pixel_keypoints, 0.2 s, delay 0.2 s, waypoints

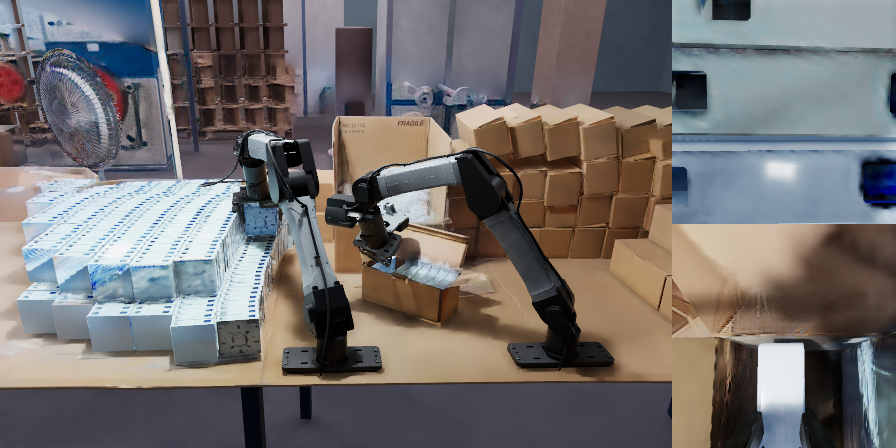R 118 90 1319, 26 61 75, 80 30 -52, 19. L -205 -18 1481, 2 73 68, 100 -6 4, 98. Camera 664, 0 -93 -37

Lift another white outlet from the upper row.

R537514504542557498548561506 L421432494448480497403482496
